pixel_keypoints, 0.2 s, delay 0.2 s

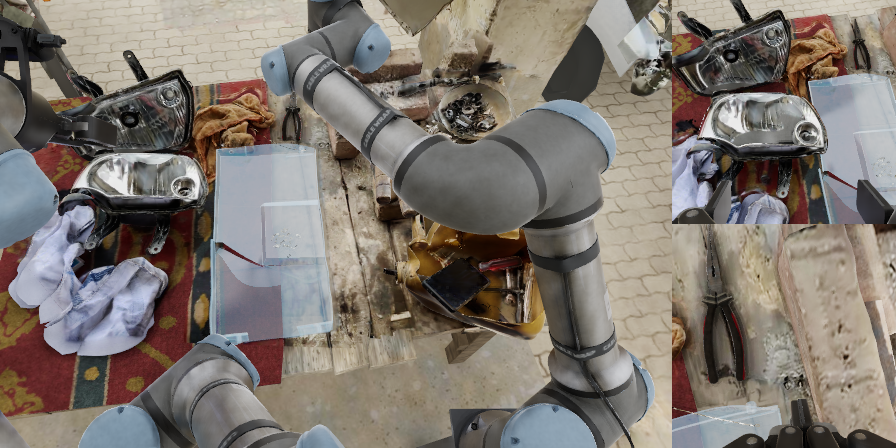R -26 -294 1062, -4 41 91, 100 8 1, 2. L -360 -115 627, -3 1 100, 100 3 3, 88. Camera 923, 2 -50 -87

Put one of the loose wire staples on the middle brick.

R530211551523267547529267547
